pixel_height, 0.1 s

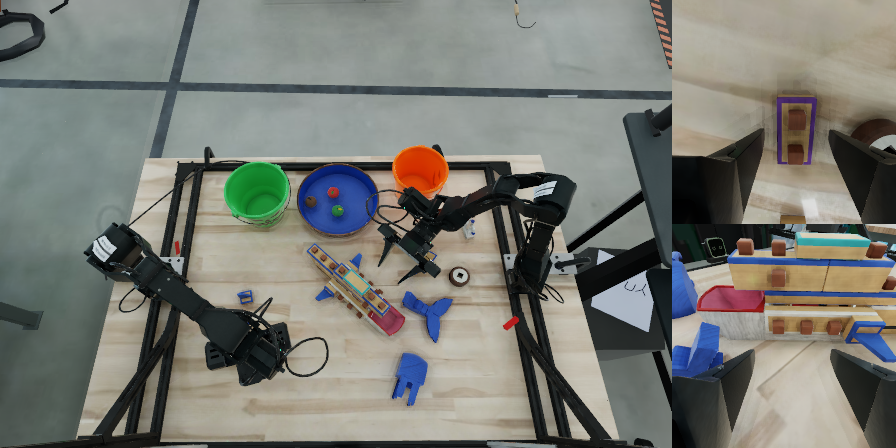R 126 975 326, -63 42 -65, -72 -3 69, 63. L -212 992 137, 0 100 0, -97 0 -25, 52. Camera 1021, -1 90 43, 100 2 0

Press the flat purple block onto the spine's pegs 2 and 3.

R391272046500500500499 L255350023501499500499
